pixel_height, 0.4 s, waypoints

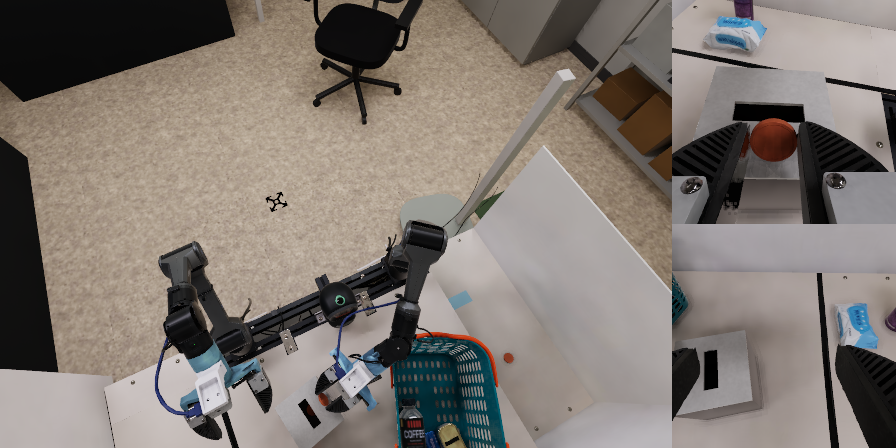R -198 861 -53, 37 62 -69, -89 1 -46, 93. L -26 1015 -16, -73 49 -48, -59 -8 81, 32. Camera 1352, 0 91 42, 100 0 0

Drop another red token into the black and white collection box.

R241419491500500500500 L315408334490508501493
